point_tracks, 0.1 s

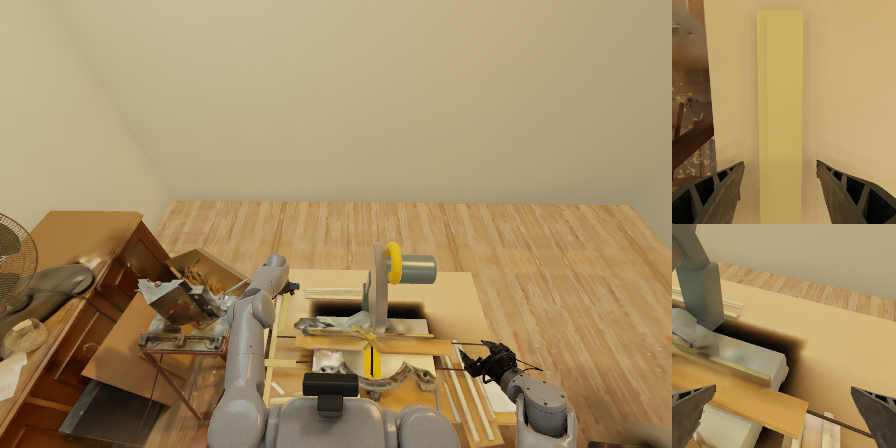R 421 379 908, -22 -18 96, 95 -25 17, 78. L -227 329 1350, 3 59 81, 100 2 -5, 42. Camera 1239, -2 -66 -75
0: (501.7, 372.5, 0.793)
1: (458.2, 351.9, 0.900)
2: (486.0, 341.7, 0.917)
10: (282.0, 284.4, 1.254)
11: (293.3, 295.8, 1.349)
12: (280.0, 295.4, 1.352)

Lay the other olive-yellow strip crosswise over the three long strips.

10: (282.0, 284.4, 1.254)
11: (292.8, 295.7, 1.349)
12: (280.4, 295.3, 1.352)
